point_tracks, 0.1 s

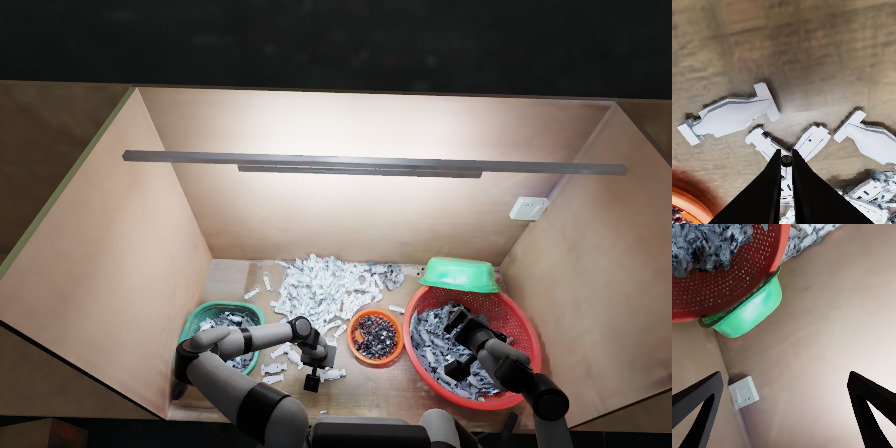R 315 238 869, -2 -19 98, -84 -53 -11, 89. L -56 452 1155, -3 63 77, -98 -17 9, 7. Camera 1234, 2 -63 -77
0: (486.7, 347.6, 0.751)
1: (483.1, 332.7, 0.875)
2: (447.4, 310.5, 0.863)
10: (318.6, 349.9, 1.062)
11: (314.7, 362.5, 1.156)
12: (322.9, 364.2, 1.153)

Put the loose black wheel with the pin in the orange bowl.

10: (330.2, 344.7, 1.074)
11: (326.4, 358.1, 1.167)
12: (332.5, 358.8, 1.166)
